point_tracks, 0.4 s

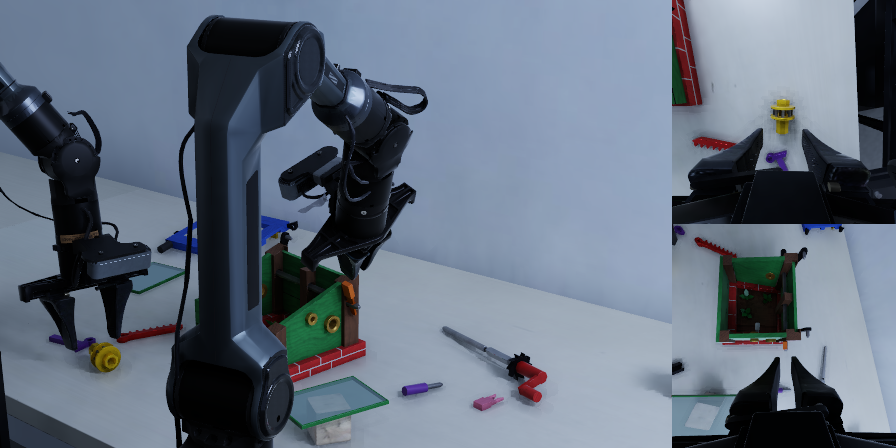R 21 46 1266, -7 66 75, 73 -48 49, 16. L -305 136 1335, 9 98 17, -78 17 -60, 54. Camera 577, 0 -95 -31
0: (363.2, 194.0, 1.177)
1: (343.1, 270.7, 1.257)
2: (364.8, 255.7, 1.275)
10: (79.6, 238.7, 1.315)
11: (64.9, 339.8, 1.313)
12: (118.9, 325.9, 1.357)

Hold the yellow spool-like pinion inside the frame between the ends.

0: (363.3, 194.1, 1.177)
1: (343.3, 270.6, 1.258)
2: (364.7, 255.9, 1.275)
10: (79.8, 252.4, 1.316)
11: (67.3, 353.6, 1.315)
12: (120.8, 338.6, 1.357)
